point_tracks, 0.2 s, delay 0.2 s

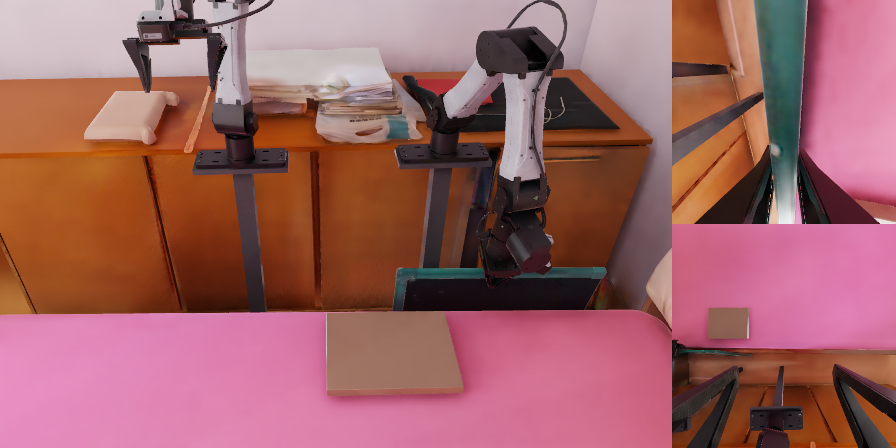R -243 -220 888, 3 99 16, -100 4 -3, 98. L 324 112 1183, 0 68 73, 0 73 -68, 25. Camera 855, 0 -80 -59
0: (173.9, 1.9, 0.869)
1: (217.9, 81.5, 0.889)
2: (141.5, 83.8, 0.886)
10: (504.5, 240.0, 1.095)
11: (494.0, 286.8, 1.168)
12: (490.1, 269.7, 1.198)

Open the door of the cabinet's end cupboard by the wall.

0: (173.9, 1.8, 0.869)
1: (218.0, 81.4, 0.889)
2: (141.6, 83.7, 0.886)
10: (504.5, 241.0, 1.096)
11: (495.3, 294.0, 1.158)
12: (488.3, 264.5, 1.210)
